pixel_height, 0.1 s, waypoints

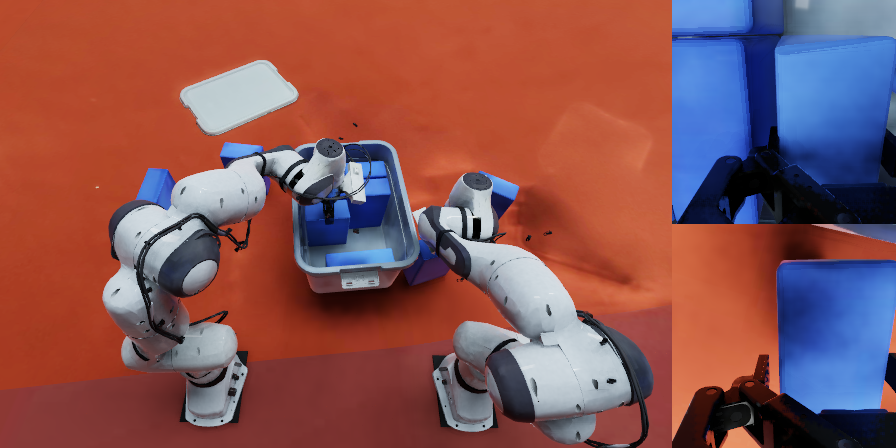R 355 1004 525, 0 100 0, -30 0 95, 87. L -2 998 648, -1 100 8, 10 8 -99, 71. Camera 1210, 2 86 52, 100 -3 0

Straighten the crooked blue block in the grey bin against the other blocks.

R439247206500500500461 L328212212500500500513
